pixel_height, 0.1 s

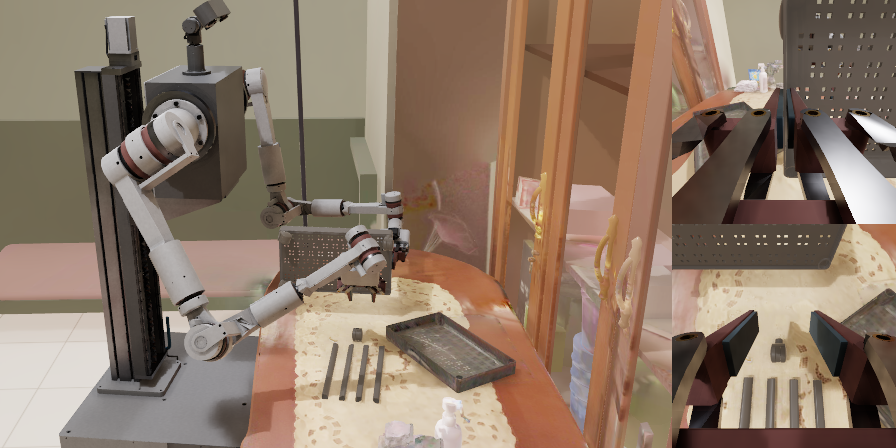R 62 771 1615, 6 74 67, 99 1 -10, 47. L 139 739 1737, -11 0 -99, -99 0 11, 3. Camera 889, 0 34 94, 100 0 0

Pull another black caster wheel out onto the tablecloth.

R373272174500500499502 L391264147501500500497
